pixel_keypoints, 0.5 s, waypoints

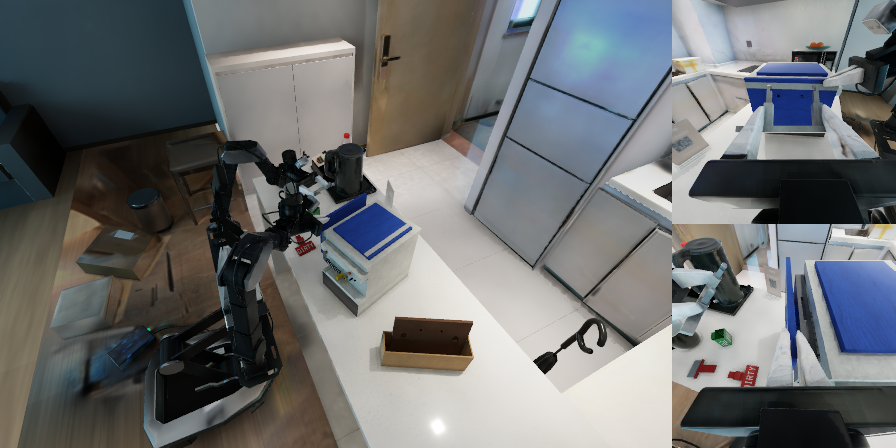R -38 -20 1130, 71 -21 67, 66 53 -53, 10. L -67 -139 1240, 71 45 -54, -70 50 -50, 76. Camera 1055, 0 -71 -70

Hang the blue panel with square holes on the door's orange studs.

R465503498490492494493496499 L464431500478452508488443492
